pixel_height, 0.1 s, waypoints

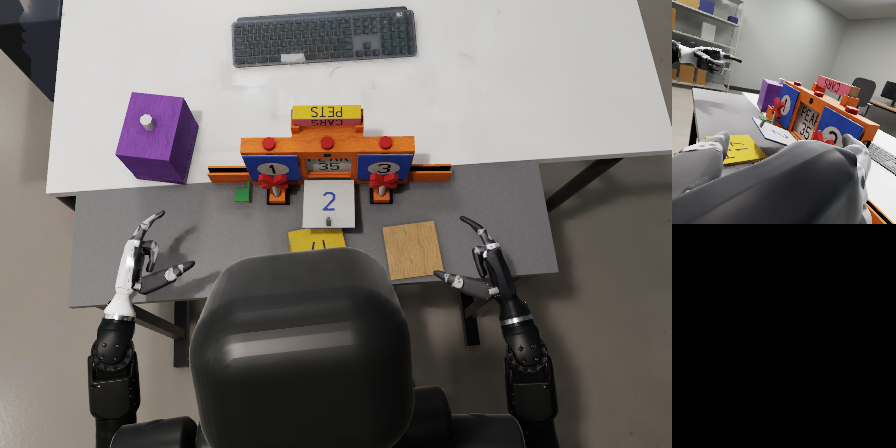R 185 982 272, -91 -6 41, 41 -28 87, 91, tips -22 66 170, -23 167 173, -27 102 120, -46 104 116, -64 103 111. L -298 976 286, 86 2 51, -50 -19 85, 88, tips -7 67 167, -8 168 174, 7 100 122, 26 105 118, 44 108 116. Camera 1146, -2 95 31, 100 2 0

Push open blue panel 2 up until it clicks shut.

R429251140482504497497 L170221174492501515491t500503500i500497501
